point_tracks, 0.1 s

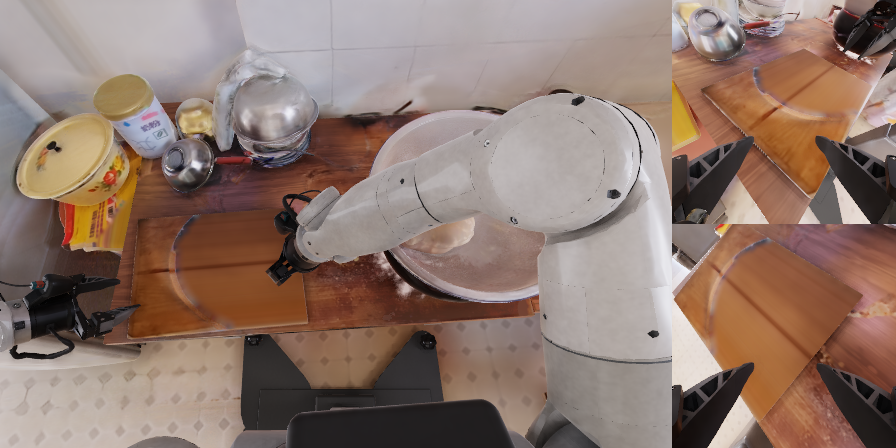R -97 88 739, -40 33 85, 64 -57 52, 81. L -441 149 715, 56 -8 83, 73 52 -44, 81. Camera 784, 0 -43 -90
0: (309.7, 250.8, 0.636)
1: (273.1, 281.2, 0.712)
2: (306.8, 251.1, 0.765)
10: (49.7, 313.6, 0.616)
11: (133.5, 312.0, 0.693)
12: (110.9, 281.8, 0.738)

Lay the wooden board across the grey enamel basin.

0: (310.2, 251.6, 0.640)
1: (273.7, 281.9, 0.716)
2: (307.4, 251.5, 0.769)
10: (50.1, 314.3, 0.618)
11: (133.6, 312.4, 0.695)
12: (110.6, 282.1, 0.740)
